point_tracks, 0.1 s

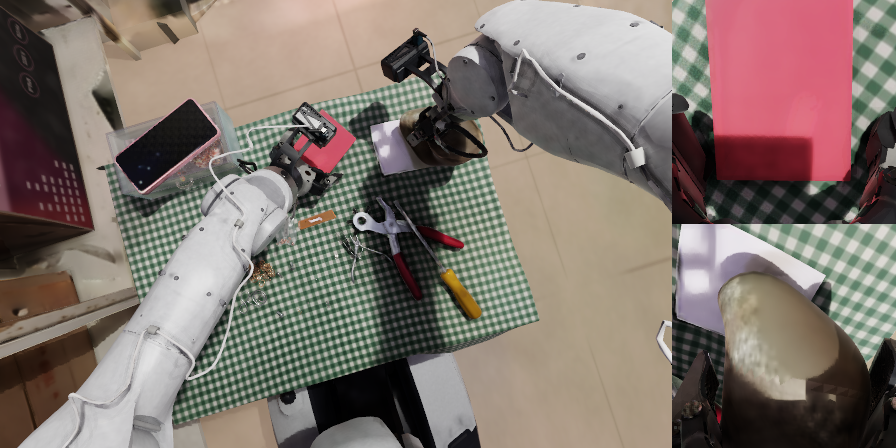R 174 -180 615, -5 -3 100, 78 -63 2, 101. L -42 -132 680, 36 -49 79, 78 62 3, 107. Camera 683, -1 -3 -100
0: (461.1, 101.3, 0.495)
1: (407.5, 144.3, 0.614)
2: (459.7, 102.3, 0.616)
10: (286.2, 180.9, 0.585)
11: (340.2, 177.3, 0.682)
12: (289.6, 136.9, 0.678)

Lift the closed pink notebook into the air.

0: (457.6, 97.0, 0.485)
1: (409.2, 136.3, 0.604)
2: (451.1, 102.5, 0.606)
10: (285.1, 182.1, 0.588)
11: (338.1, 178.4, 0.686)
12: (288.3, 138.8, 0.682)
